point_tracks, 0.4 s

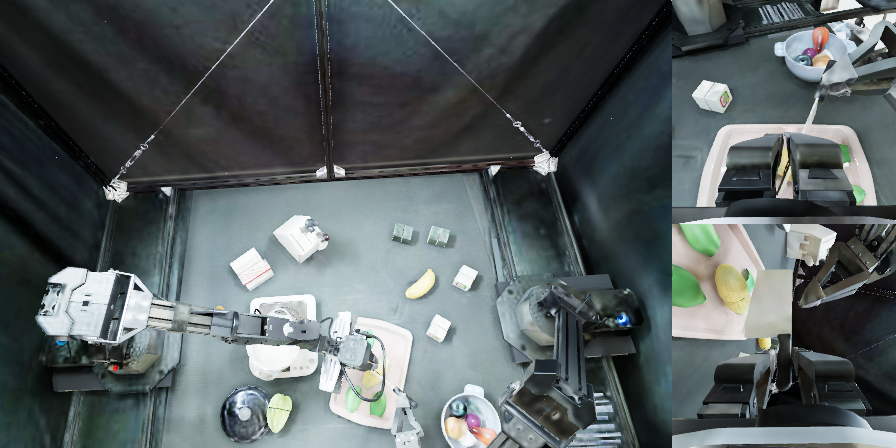R 133 348 825, -10 -78 61, -23 -58 -78, 14. L 78 285 850, 80 42 43, -25 89 -39, 0. Camera 1009, -2 -42 -91
0: (416.8, 469.0, 0.751)
1: (404.3, 401.8, 0.838)
2: (402.5, 397.4, 0.812)
10: (326.5, 346.7, 0.799)
11: (373.2, 368.7, 0.846)
12: (375.3, 358.8, 0.854)

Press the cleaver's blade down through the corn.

0: (417.0, 467.3, 0.758)
1: (404.4, 399.8, 0.839)
2: (403.4, 397.3, 0.824)
10: (326.5, 346.3, 0.804)
11: (373.0, 368.4, 0.851)
12: (375.1, 358.5, 0.859)
